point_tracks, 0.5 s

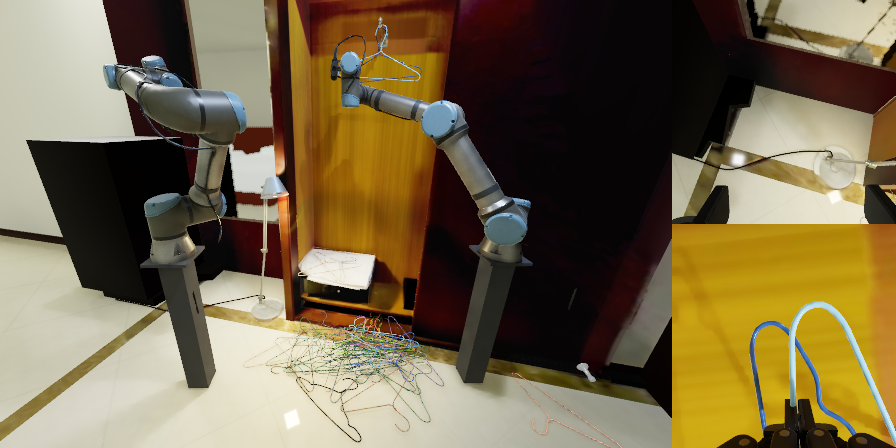R 82 -724 1315, 8 -36 93, 9 -93 -36, 4. L -701 -406 1244, -2 64 77, 100 0 4, 88. Camera 1149, 1 -94 -35
0: (352.2, 72.2, 1.203)
1: (352.5, 79.1, 1.319)
2: (353.0, 73.7, 1.311)
10: (173.4, 111.4, 1.152)
11: (196.6, 136.5, 1.246)
12: (172.9, 136.3, 1.242)

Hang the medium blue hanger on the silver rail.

0: (352.1, 71.1, 1.171)
1: (352.1, 79.9, 1.289)
2: (353.1, 70.9, 1.275)
